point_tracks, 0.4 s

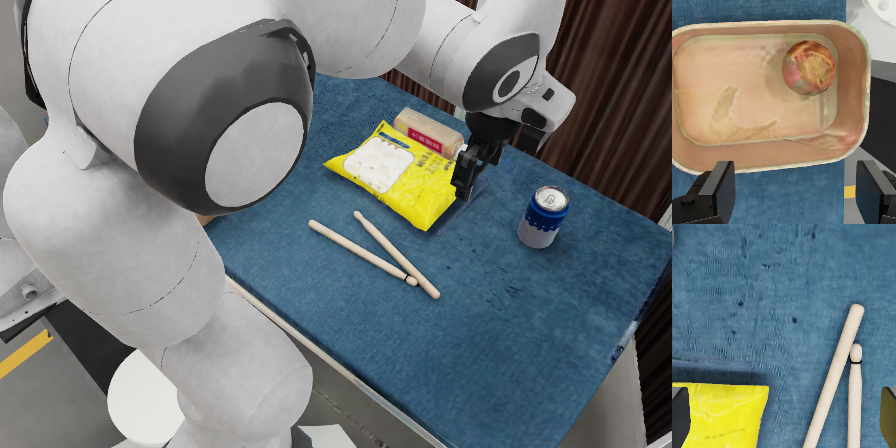R 212 -70 890, 1 62 79, -60 63 -49, 85. L -260 -176 1046, -15 72 68, -66 44 -61, 55. Camera 889, 0 -62 -78
0: (494.2, 116.4, 0.796)
1: (494.4, 156.9, 0.916)
2: (460.3, 198.5, 0.865)
10: (186.6, 62.1, 0.965)
11: (170.4, 131.1, 1.023)
12: (204.8, 117.0, 1.069)

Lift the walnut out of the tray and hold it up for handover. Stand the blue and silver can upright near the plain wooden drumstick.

0: (528.7, 119.3, 0.838)
1: (522.7, 157.7, 0.959)
2: (495.1, 198.5, 0.905)
10: (200.8, 95.5, 0.999)
11: (180.4, 161.6, 1.048)
12: (213.3, 149.0, 1.098)
